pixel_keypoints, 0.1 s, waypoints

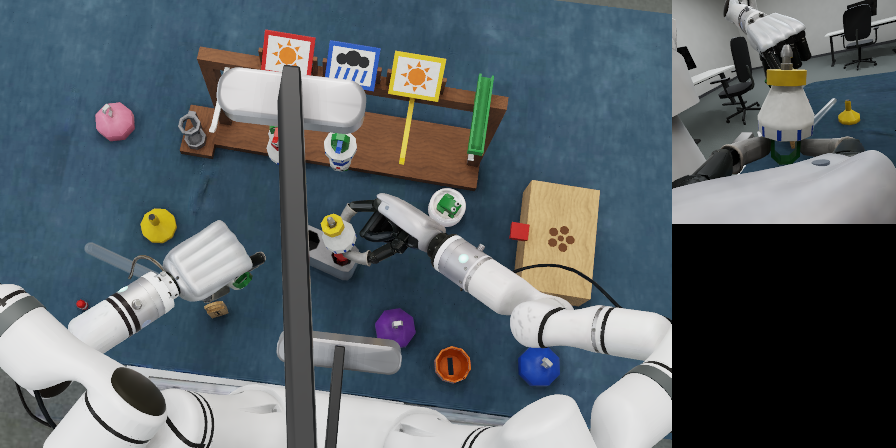R 12 29 1217, -94 33 7, -26 -84 48, 25, tips -1 95 124, -16 117 151, -14 79 81, -30 80 71, -46 83 61. L -145 79 1210, 31 35 89, 76 -65 -1, 34, tips 1 89 127, 20 121 148, 18 80 81, 34 81 71, 54 79 71. Camera 1354, 0 -26 -97

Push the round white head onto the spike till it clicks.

R586489500510539505507521495t500500501i500499500 L373496491425548480415561481t500500500
